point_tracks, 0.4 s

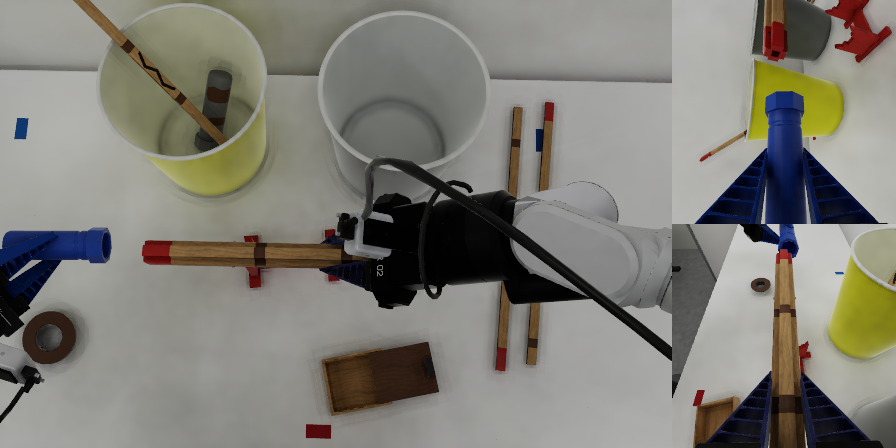R -10 38 835, -82 12 56, 2 -97 24, 28. L -332 28 848, 70 -59 39, -1 55 84, 34. Camera 1034, 0 -24 -97
0: (418.7, 245.7, 0.769)
1: (327.0, 276.8, 0.830)
2: (327.9, 236.4, 0.841)
10: (-37.5, 312.9, 0.801)
11: (61.9, 259.5, 0.871)
12: (47.3, 235.7, 0.826)

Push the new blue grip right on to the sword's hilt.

0: (418.8, 246.0, 0.769)
1: (327.2, 270.0, 0.832)
2: (327.9, 243.2, 0.839)
10: (-8.5, 318.7, 0.796)
11: (87.8, 259.3, 0.853)
12: (76.7, 243.6, 0.817)
